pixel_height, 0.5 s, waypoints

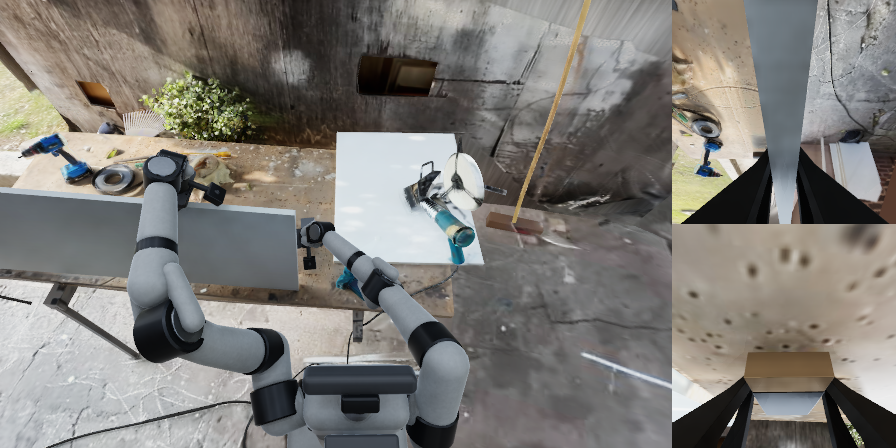R -104 1133 715, -4 88 47, -100 1 -9, 52. L -396 713 548, -35 94 3, -6 1 -100, 17. Camera 1149, 0 82 57, 100 0 0

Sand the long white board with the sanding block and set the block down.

R308240016499499500527 L176206436499499500538
